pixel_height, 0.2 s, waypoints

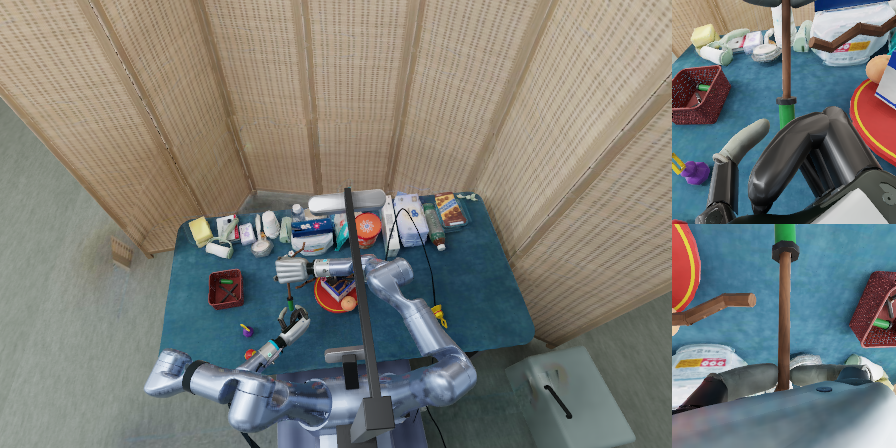R -187 1116 521, -25 93 28, -94 -17 -29, 7, tips -7 96 110, -23 112 142, -32 80 99, -43 85 79, -59 88 69. L -173 1181 419, -31 49 82, 95 18 26, 27, tips 14 93 119, 34 123 143, 27 81 76, 46 85 70, 60 86 57. Camera 1324, -1 84 54, 100 2 0

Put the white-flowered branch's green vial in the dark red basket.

R287273209500500500493t500500500l500500500 L292307140500500500505t500500499i500499500l500500500
